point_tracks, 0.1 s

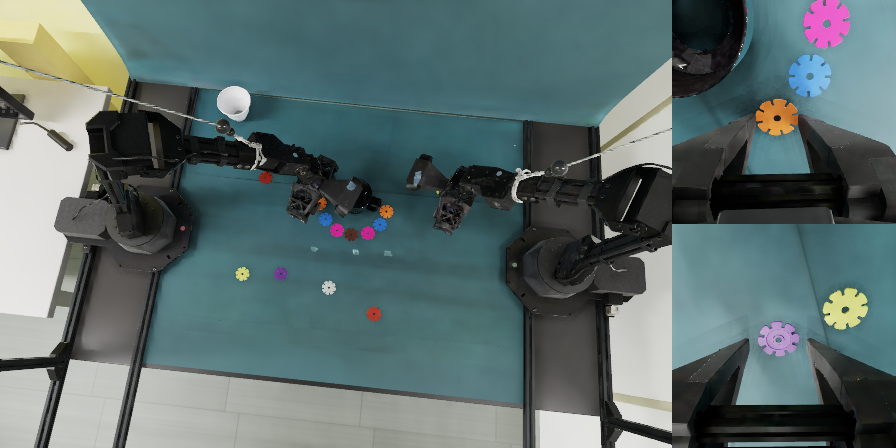R 266 -33 1077, -1 25 97, 42 -88 24, 42. L -39 -53 1075, 17 35 92, -49 84 -23, 32. Camera 1048, 1 -26 -97
0: (461.1, 194.3, 0.961)
1: (442.3, 221.5, 1.070)
2: (451.6, 199.2, 1.084)
10: (308.4, 180.0, 0.965)
11: (314.1, 211.0, 1.069)
12: (324.9, 193.1, 1.081)

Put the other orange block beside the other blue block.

0: (461.1, 194.4, 0.961)
1: (442.2, 221.5, 1.070)
2: (451.5, 199.2, 1.085)
10: (308.3, 181.0, 0.968)
11: (314.9, 210.8, 1.073)
12: (324.3, 194.9, 1.084)
